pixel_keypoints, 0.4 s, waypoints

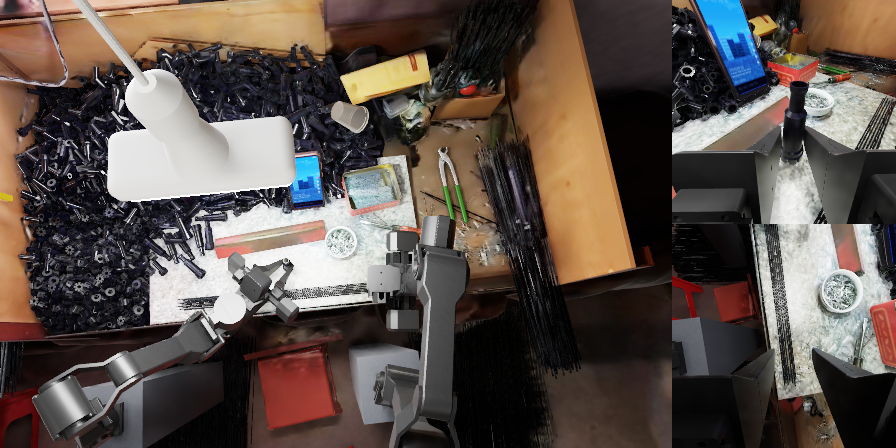R 105 119 874, -32 17 93, 2 -98 18, 34. L -112 92 949, 62 -60 50, 76 62 -20, 17. Camera 1006, 0 -24 -97

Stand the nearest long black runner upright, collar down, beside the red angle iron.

R580582500551608499551565501 L418618539460569532450556529
